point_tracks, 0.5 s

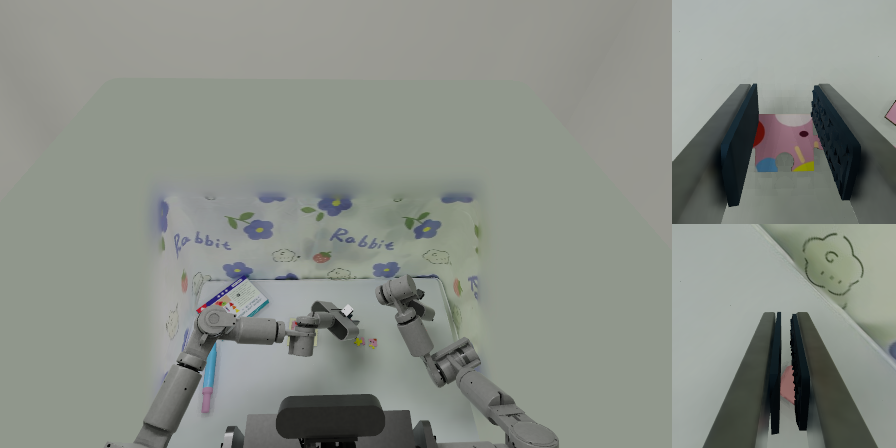R 317 305 1266, 57 31 76, 68 34 -65, 4. L 62 352 1296, 47 22 85, 68 53 -51, 27. Camera 1239, 2 -68 -74
0: (410.4, 304.2, 1.175)
1: (421.3, 307.1, 1.274)
2: (427.0, 310.4, 1.258)
10: (337.5, 320.0, 1.194)
11: (357.3, 324.0, 1.284)
12: (348.3, 315.5, 1.309)

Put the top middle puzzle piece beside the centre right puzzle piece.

0: (410.4, 304.2, 1.175)
1: (421.4, 307.1, 1.274)
2: (426.9, 310.4, 1.258)
10: (349.2, 327.3, 1.210)
11: (370.7, 330.6, 1.293)
12: (364.2, 321.7, 1.316)
